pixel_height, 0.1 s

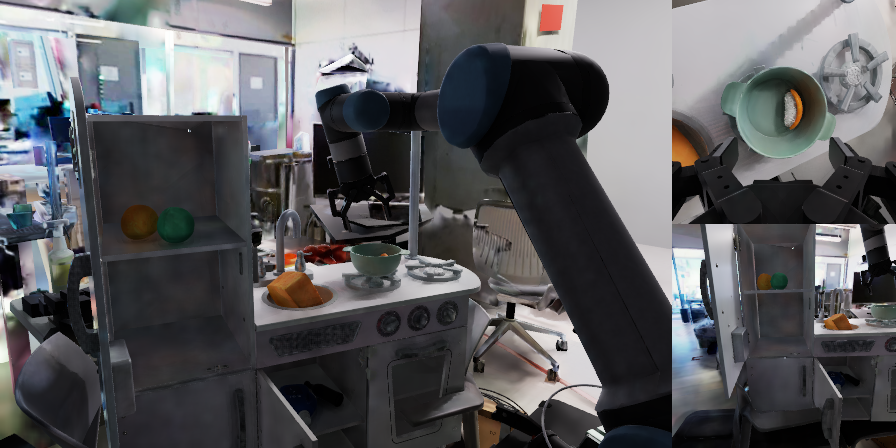R 72 228 1084, 27 96 8, 96 -28 8, 81. Camera 642, 0 21 98, 100 0 0

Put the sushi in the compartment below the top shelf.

R378230392494504499499
